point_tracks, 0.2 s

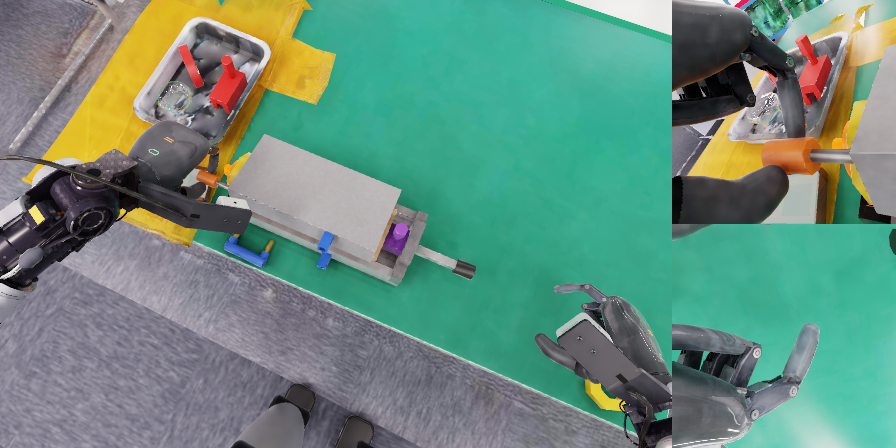R 313 129 615, -60 -11 79, 48 -84 25, 65, tips 45 104 135, 55 144 151, 32 95 72, 10 104 72, -13 111 70. L -209 -71 693, 4 20 98, -41 90 -17, 17, tips 38 -127 86, 44 -126 146, 18 -97 70, -3 -104 71, -18 -108 68. Camera 759, 0 -28 -96
0: (654.2, 341.8, 0.520)
1: (544.0, 341.1, 0.605)
2: (565.1, 288.2, 0.626)
3: (0.045, 0.104, 0.135)
4: (0.055, 0.144, 0.151)
5: (0.032, 0.095, 0.072)
6: (0.010, 0.104, 0.072)
7: (-0.013, 0.111, 0.070)
10: (176.4, 153.0, 0.576)
11: (201.1, 189.9, 0.690)
12: (211.5, 169.9, 0.696)
13: (0.038, -0.127, 0.086)
14: (0.044, -0.126, 0.146)
15: (0.018, -0.097, 0.070)
16: (-0.003, -0.104, 0.071)
17: (-0.018, -0.108, 0.068)

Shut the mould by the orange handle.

0: (654.0, 341.8, 0.521)
1: (543.2, 342.6, 0.605)
2: (565.5, 286.8, 0.627)
3: (0.045, 0.105, 0.135)
10: (177.8, 162.2, 0.590)
11: (201.8, 196.4, 0.704)
12: (210.8, 179.0, 0.710)
13: (0.038, -0.127, 0.087)
14: (0.044, -0.125, 0.146)
